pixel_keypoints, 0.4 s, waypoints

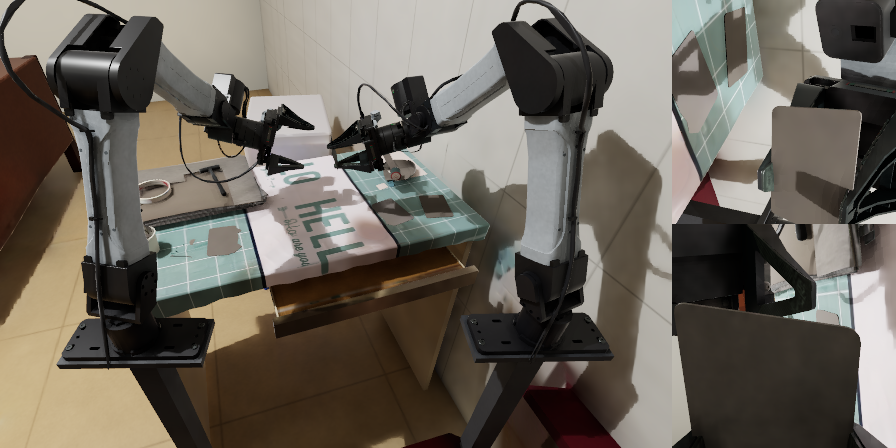R 2 -146 788, -95 25 17, 30 75 59, 45. L -72 -166 807, 95 19 23, 29 -78 -56, 91. Camera 521, 1 -79 -62

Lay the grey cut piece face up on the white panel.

R534382449483431505504454487 L385369420450401483411454450
